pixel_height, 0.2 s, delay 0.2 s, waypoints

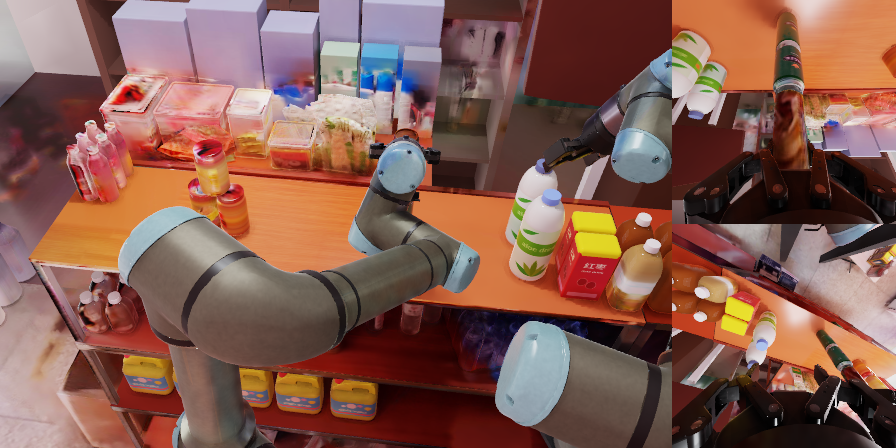R 440 679 860, -17 89 43, -95 -4 -30, 88. L 143 718 962, 13 51 85, -99 0 15, 51. Camera 1094, 0 70 72, 100 0 0

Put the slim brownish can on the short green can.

L405152370500500500459
